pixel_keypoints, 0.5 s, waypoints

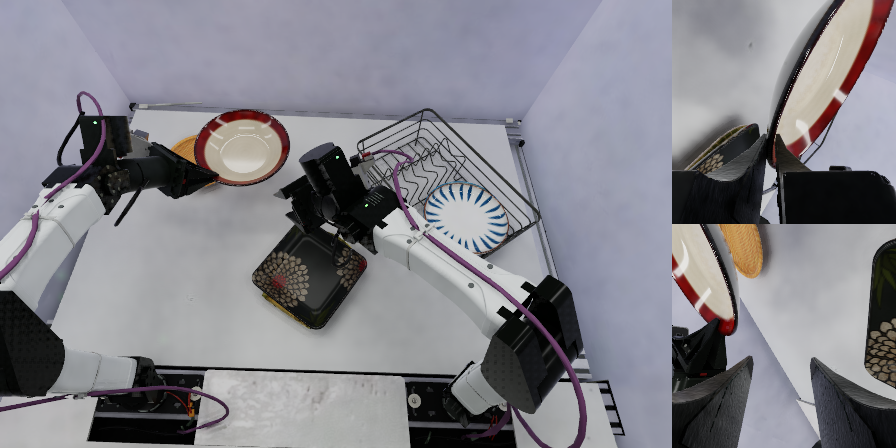R -94 -42 688, -47 -21 86, 40 82 41, 44. L -260 -101 728, 45 -25 86, 40 -80 -44, 6. Camera 789, 2 -47 -88

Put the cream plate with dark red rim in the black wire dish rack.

R477484500443445499460490502 L327452490383429483380440482
